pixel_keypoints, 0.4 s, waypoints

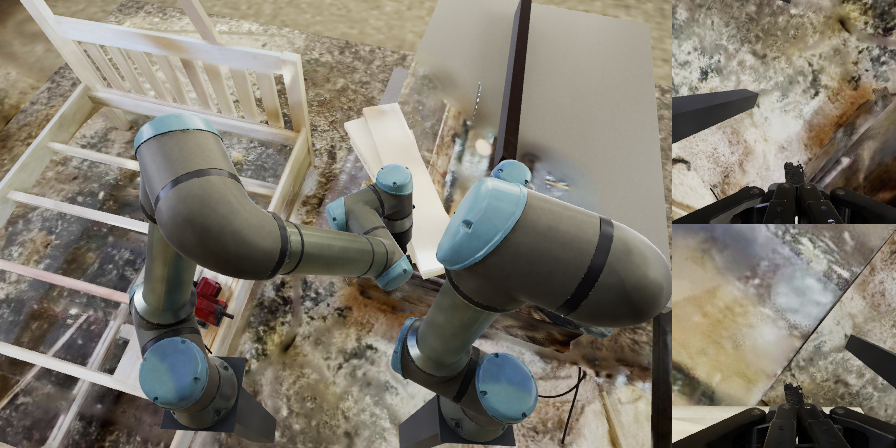R 336 56 1107, -10 51 85, 30 83 -47, 0. L 167 101 1080, 14 63 76, -30 -71 64, 1. Camera 987, 0 -53 -85

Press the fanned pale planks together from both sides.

R647493497626523496629532496 L565513502565551499567557504
